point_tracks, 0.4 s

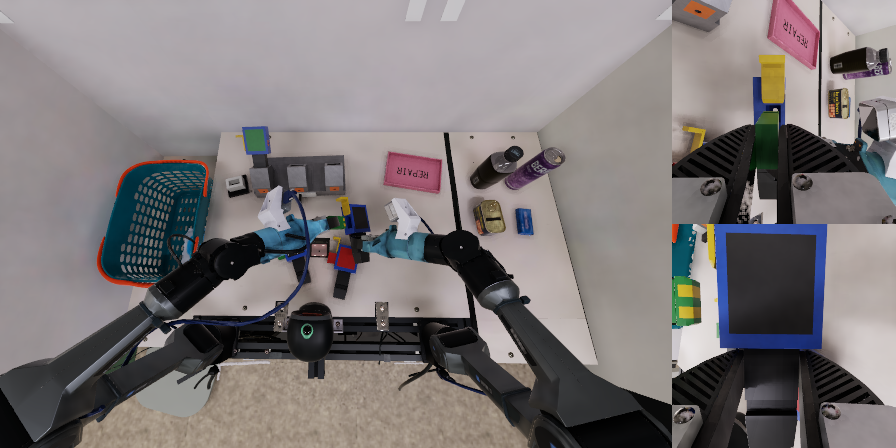R 64 40 596, -68 -4 73, 73 -3 68, 36. L -13 0 542, 68 -23 70, 66 -22 -72, 14. Camera 698, -1 -28 -96
0: (403.4, 245.0, 0.508)
1: (353.6, 240.8, 0.577)
2: (368.3, 239.2, 0.615)
10: (287.5, 238.2, 0.458)
11: (335.4, 222.2, 0.530)
12: (325.9, 225.4, 0.554)

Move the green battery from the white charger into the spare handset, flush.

0: (403.4, 245.0, 0.508)
1: (358.6, 240.2, 0.589)
2: (363.8, 239.6, 0.603)
10: (290.0, 237.3, 0.462)
11: (335.1, 221.8, 0.538)
12: (329.4, 223.6, 0.552)
